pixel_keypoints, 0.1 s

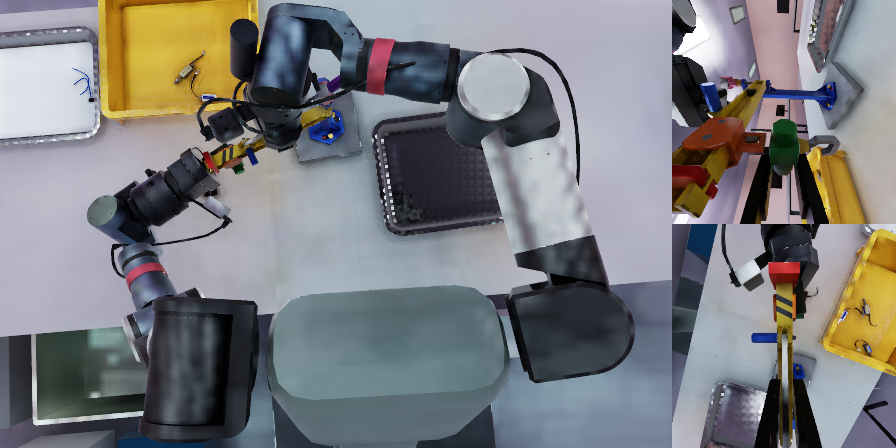R -115 -167 905, -20 20 96, -43 -90 10, 9. L -207 -140 1010, 82 -57 4, 3 11 99, 20. Camera 1138, 0 -11 -99

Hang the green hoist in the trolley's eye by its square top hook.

R440312500437366500432347500 L343447500395396490393392509
